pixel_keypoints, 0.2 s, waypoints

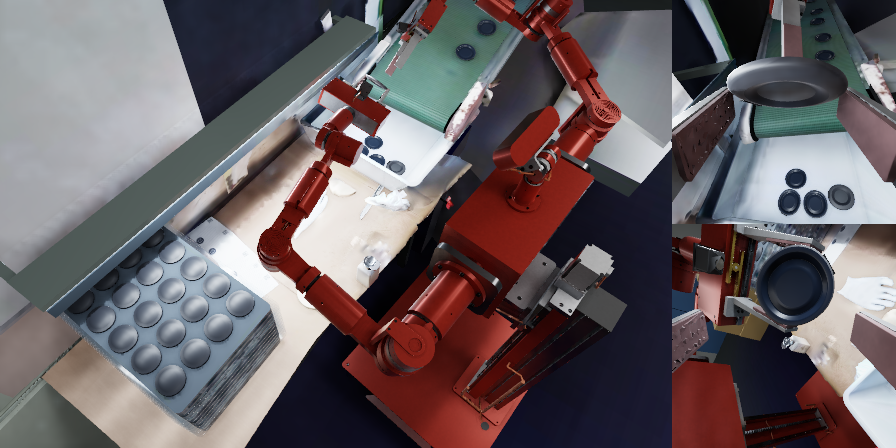R 155 -412 1238, -53 84 4, -14 -13 98, 93. L 102 -364 1249, 43 -58 69, 84 54 -7, 66. Camera 1281, 0 -53 -85

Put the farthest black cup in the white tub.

R582211502563263499552276505 L522323498551308501528287500
